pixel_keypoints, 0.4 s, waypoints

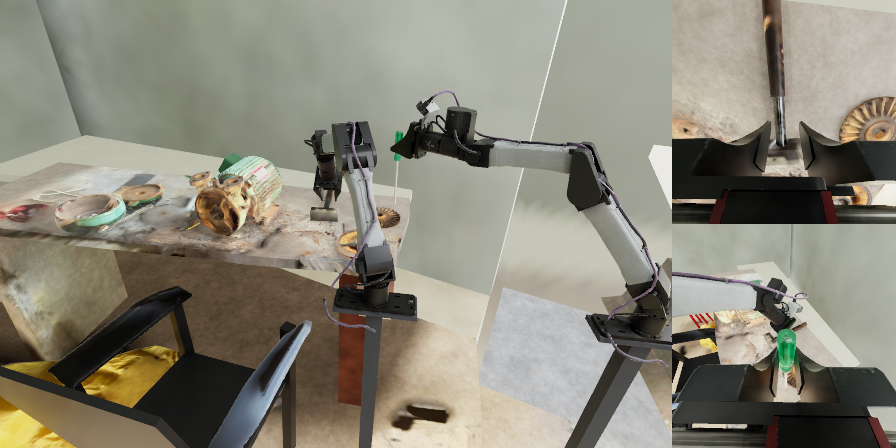R 181 -230 1132, -76 -32 56, 64 -38 67, 22. L -25 -99 1389, 7 47 88, 99 7 -12, 45. Camera 655, 0 -87 -49

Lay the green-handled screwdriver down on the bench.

R597397500559386507562383494 L493419459507438469488440469
